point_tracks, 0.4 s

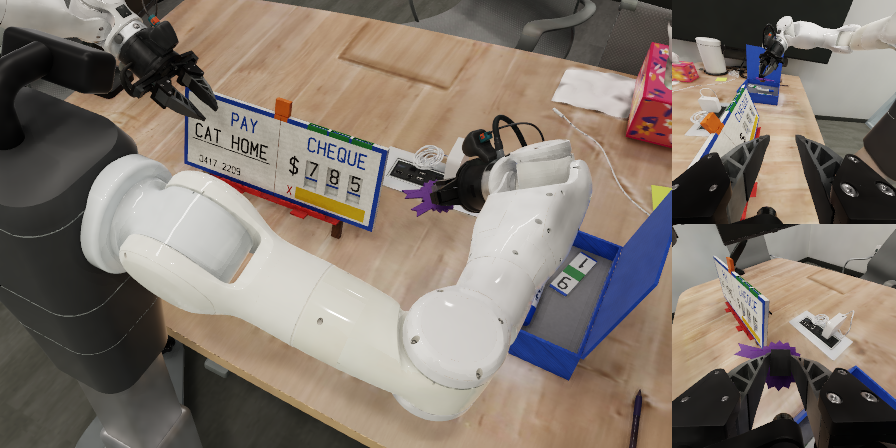R 177 -53 1110, -39 -2 92, 89 -25 38, 23. L -221 -190 1146, 73 68 0, -50 53 -69, 33. Camera 1009, 0 -67 -74
0: (489.4, 189.3, 1.000)
1: (433.9, 194.3, 1.102)
2: (455.9, 188.2, 1.118)
10: (151.7, 61.8, 1.146)
11: (193.9, 117.4, 1.128)
12: (213.8, 104.1, 1.164)

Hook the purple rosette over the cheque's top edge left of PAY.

0: (434.0, 173.9, 1.002)
1: (371.8, 172.3, 1.085)
2: (379.9, 166.5, 1.096)
10: (156.2, 68.5, 1.180)
11: (193.0, 105.4, 1.119)
12: (216.6, 97.5, 1.158)
